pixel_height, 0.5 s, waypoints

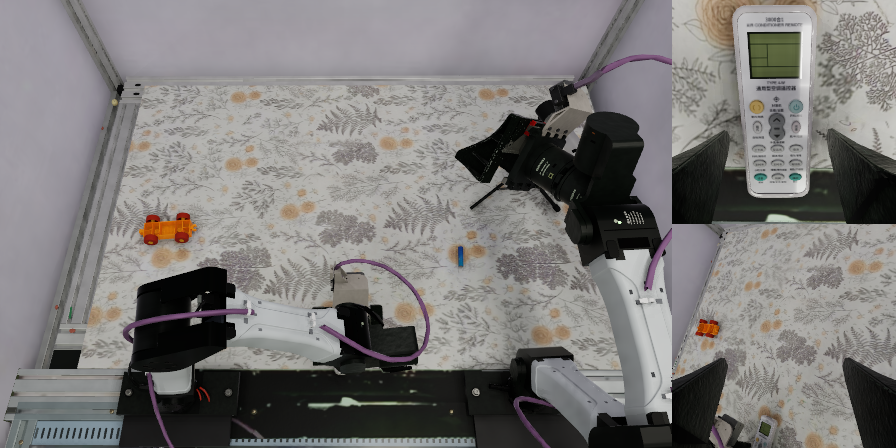R 220 651 478, -51 31 80, 79 53 30, 85. L 11 952 267, -3 86 51, 100 1 3, 70. Camera 976, -1 88 48, 100 1 0

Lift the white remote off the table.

R484154325 L346346023500500500462
